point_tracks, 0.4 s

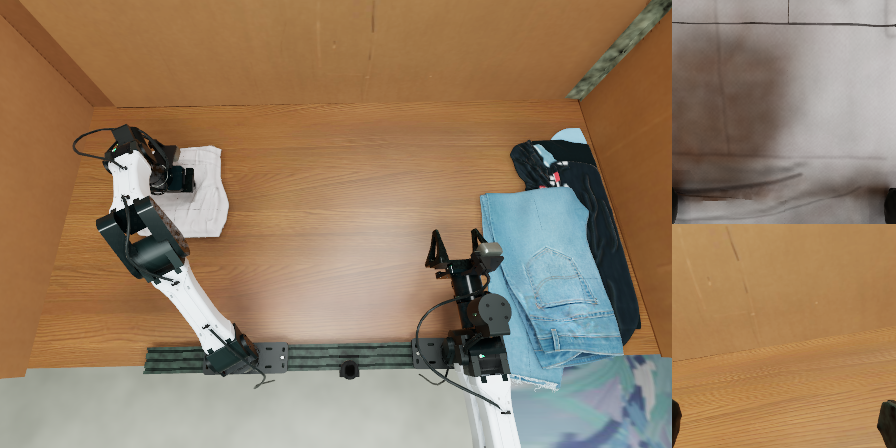R 259 24 742, -10 -94 34, 97 -2 23, 88. L -448 -106 970, -1 13 99, 100 -3 2, 88. Camera 912, -1 -35 -94
0: (468.8, 290.6, 0.702)
1: (433.3, 235.6, 0.730)
2: (478.0, 234.3, 0.755)
10: (155.5, 174.9, 0.851)
11: (196.3, 185.7, 0.971)
12: (157.8, 186.8, 0.969)

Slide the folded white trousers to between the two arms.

0: (468.8, 290.6, 0.702)
1: (433.4, 235.6, 0.730)
2: (478.0, 234.3, 0.755)
10: (170.0, 184.6, 0.870)
11: (207.9, 193.3, 0.991)
12: (169.9, 195.0, 0.987)
